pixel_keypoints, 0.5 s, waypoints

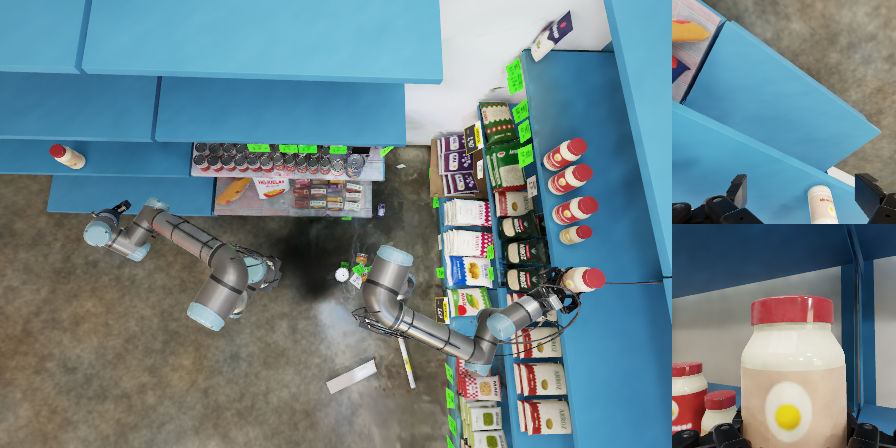R 765 175 1135, 88 -46 14, 48 86 -16, 70. L -877 -55 1411, -38 -29 88, -80 57 -16, 87. Camera 1656, 5 -20 -98

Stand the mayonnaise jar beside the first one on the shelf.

R709609500735571497743592503 L311443510308456518331427513
